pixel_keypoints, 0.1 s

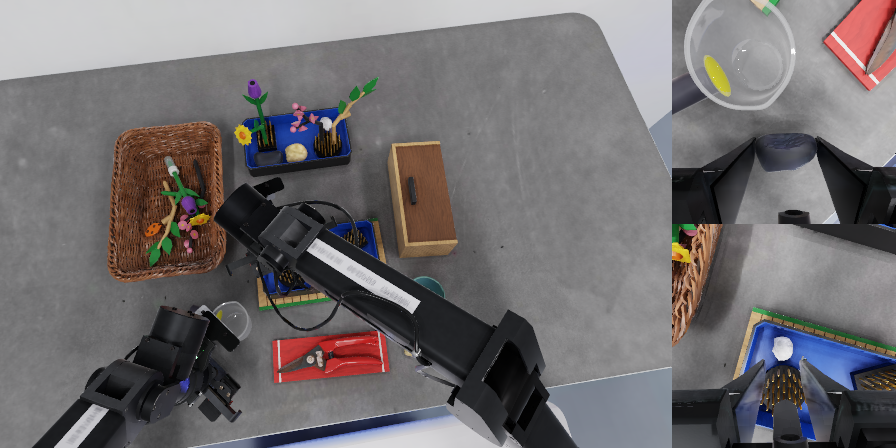R -88 37 706, -13 4 99, 91 -38 14, 31. L -194 231 677, 11 23 97, 75 62 -23, 55. Camera 743, 0 -36 -93

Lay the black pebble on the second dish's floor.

R448535500433541501460525500 L340732481384730491369707478
